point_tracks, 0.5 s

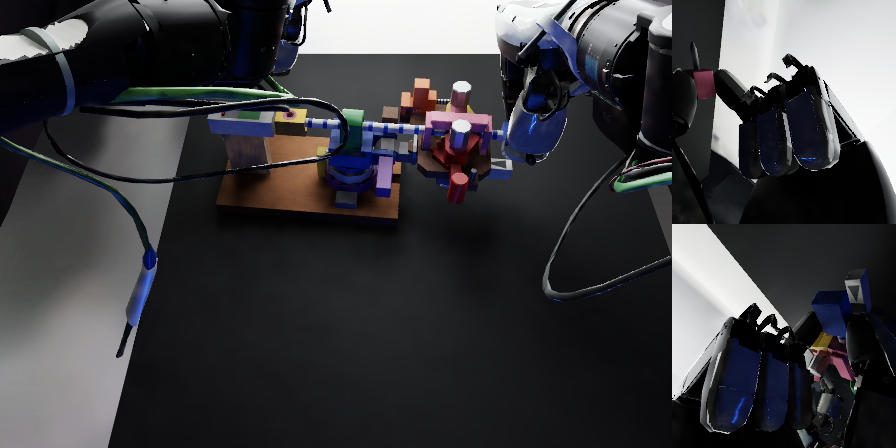R 161 -81 499, -45 42 79, -12 85 -52, 20, tips 40 94 67, 43 48 72, 23 74 4, 38 72 -10, 49 71 -26. L -69 -185 590, 23 42 88, 11 -91 40, 13, tips 34 -91 72, 34 -51 74, 17 -76 7, 31 -76 -4, 42 -80 -24. Camera 463, -3 -56 -83
0: (633.3, 42.3, 0.405)
1: (514.9, 115.9, 0.509)
2: (517.1, 150.3, 0.489)
3: (0.040, 0.094, 0.067)
4: (0.043, 0.048, 0.072)
5: (0.023, 0.074, 0.004)
6: (0.038, 0.072, -0.010)
7: (0.049, 0.071, -0.026)
10: (224.2, -46.9, 0.484)
11: (273.2, 36.9, 0.596)
12: (268.3, 61.2, 0.583)
13: (0.034, -0.091, 0.072)
14: (0.034, -0.051, 0.074)
15: (0.017, -0.076, 0.007)
16: (0.031, -0.076, -0.004)
17: (0.042, -0.080, -0.024)

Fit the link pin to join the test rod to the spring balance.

0: (633.4, 42.6, 0.405)
1: (515.6, 124.6, 0.504)
2: (516.7, 141.7, 0.494)
3: (0.040, 0.095, 0.067)
5: (0.023, 0.074, 0.005)
10: (182.9, -25.5, 0.449)
11: (268.9, 44.5, 0.553)
12: (270.5, 61.0, 0.546)
13: (0.034, -0.092, 0.072)
14: (0.034, -0.050, 0.074)
